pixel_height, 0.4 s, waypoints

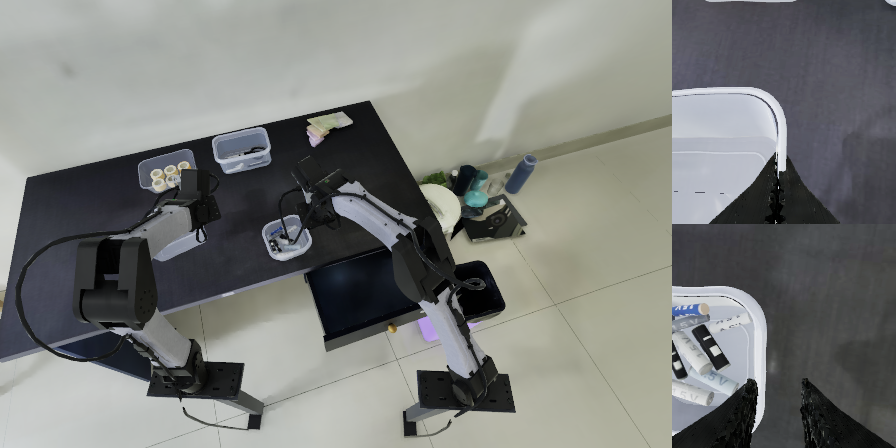R -72 816 526, -25 93 28, 90 12 42, 28. L -387 811 550, -35 77 53, 89 10 44, 1. Camera 900, -1 85 53, 100 1 0

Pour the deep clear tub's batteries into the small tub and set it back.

R313221084499500499499 L193210100503497510499
